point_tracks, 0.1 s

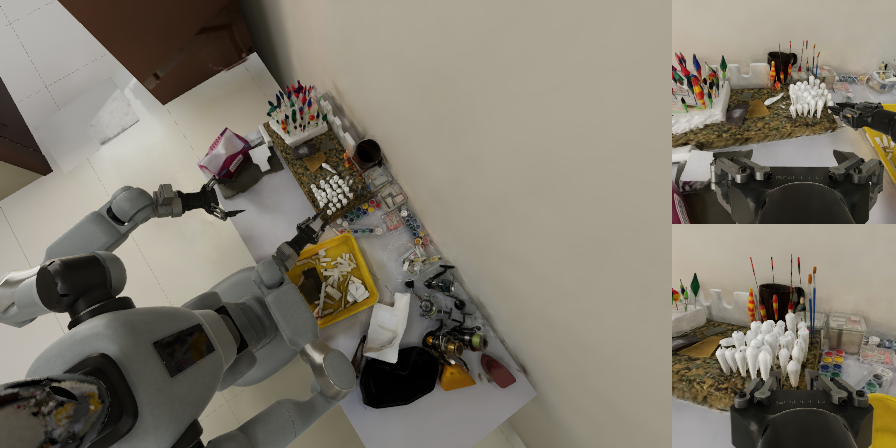R -35 -32 1076, 61 -64 46, 76 64 -11, 29. L -306 -92 976, 79 -16 60, 33 93 -18, 102. Camera 1141, 0 -17 -99
0: (304.2, 237.3, 1.020)
1: (321.1, 210.6, 1.078)
2: (331.5, 219.3, 1.073)
10: (202.5, 199.9, 0.904)
11: (246.6, 212.9, 0.964)
12: (236.3, 178.7, 0.987)

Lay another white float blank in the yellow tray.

0: (305.7, 236.3, 1.024)
1: (322.5, 209.7, 1.082)
2: (333.0, 218.6, 1.077)
